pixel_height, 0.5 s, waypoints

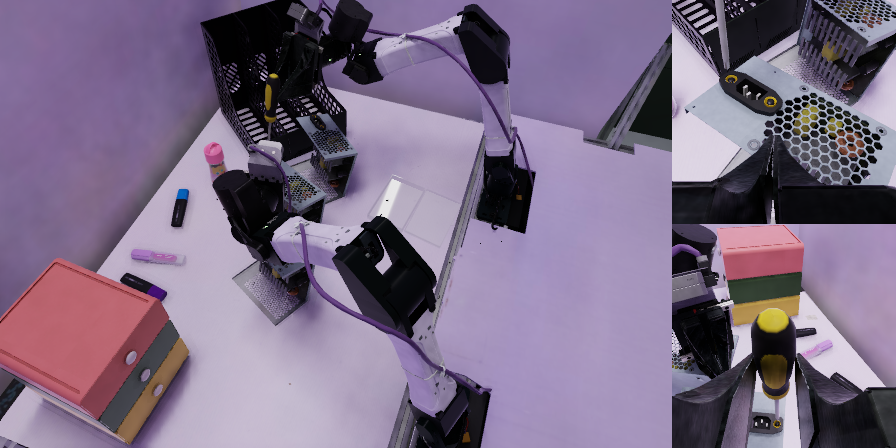R -118 622 795, -64 -16 -75, -76 -2 65, 26. L -124 773 690, 17 20 97, 98 2 -18, 0. Camera 942, 0 80 60, 100 0 0

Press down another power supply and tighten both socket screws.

R275091316500500499474 L276185166498499496501
